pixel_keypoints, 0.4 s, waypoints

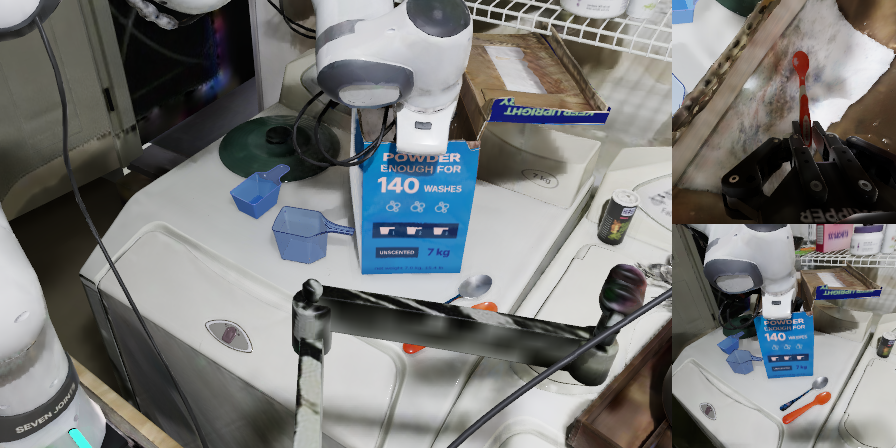R 123 -103 993, 5 38 93, 77 -60 21, 16. Camera 706, 0 -77 -64

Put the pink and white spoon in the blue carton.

R584342498572408500582397497
